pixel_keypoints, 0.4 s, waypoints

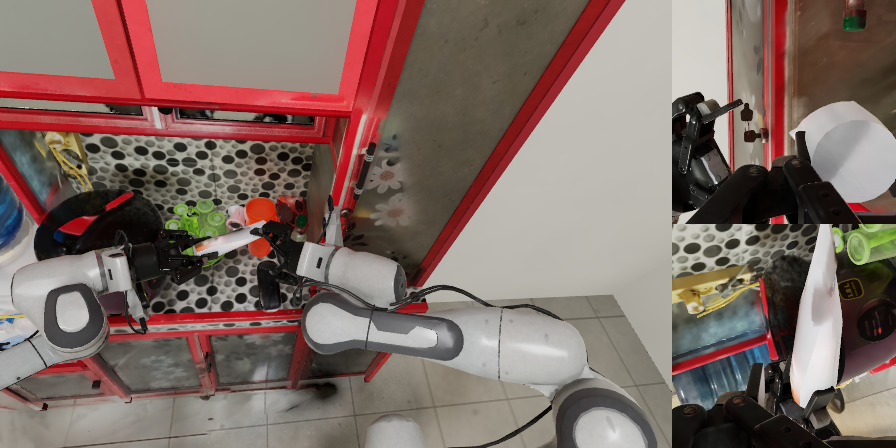R -177 53 867, -86 -17 49, 12 86 50, 87. L -285 54 873, 81 -18 56, -49 -73 47, 43. Camera 1095, 17 -61 -78

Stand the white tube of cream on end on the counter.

R448541523401493524414555525 L318554501373530490376542511
